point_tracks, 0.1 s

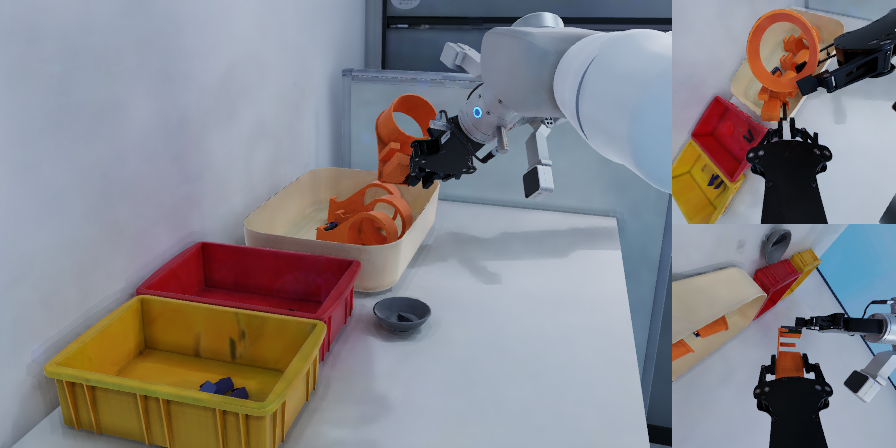R 134 -119 1023, -84 34 -42, 32 -32 -89, 49. L 116 -62 964, -39 42 82, 92 14 36, 11. Camera 453, 0 -94 -35
0: (493.9, 116.3, 1.074)
1: (420.6, 150.0, 1.054)
2: (441.7, 129.5, 0.993)
10: (471.1, 129.8, 0.866)
11: (432.8, 179.2, 0.970)
12: (412.1, 175.2, 0.958)

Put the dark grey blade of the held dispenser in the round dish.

0: (493.9, 116.3, 1.074)
1: (427.1, 143.4, 1.034)
2: (434.6, 136.2, 1.012)
10: (471.7, 129.9, 0.868)
11: (434.0, 178.9, 0.972)
12: (412.3, 174.7, 0.960)
